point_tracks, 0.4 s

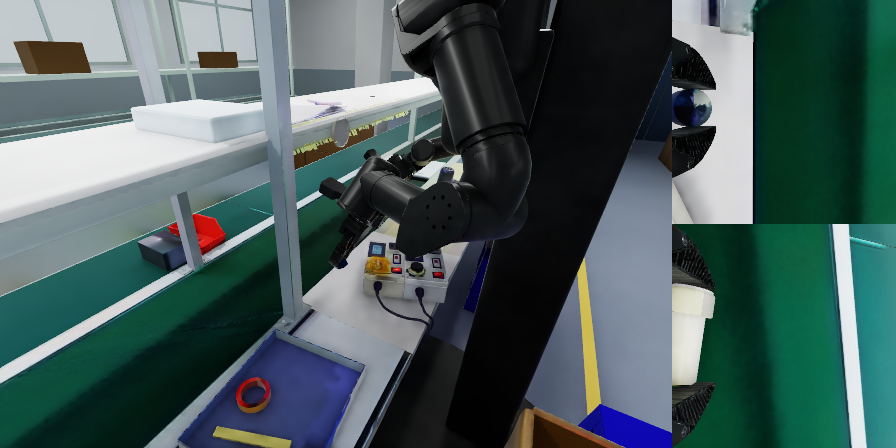R 100 -81 1303, -51 47 72, 64 -36 68, 80. L 8 96 884, -34 70 63, 52 -42 75, 32. Camera 595, 0 -89 -46
0: (378.8, 187.5, 1.216)
1: (353.3, 207.9, 1.269)
2: (367.8, 200.1, 1.337)
10: (355.5, 228.9, 0.809)
11: (343.8, 254.5, 0.904)
12: (333.9, 264.0, 0.865)

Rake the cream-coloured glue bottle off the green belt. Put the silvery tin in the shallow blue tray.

0: (369.4, 195.4, 1.144)
1: (345.7, 220.2, 1.169)
2: (347.5, 213.2, 1.221)
10: (350.6, 261.6, 0.686)
11: (326.0, 287.0, 0.767)
12: (321.9, 291.8, 0.751)
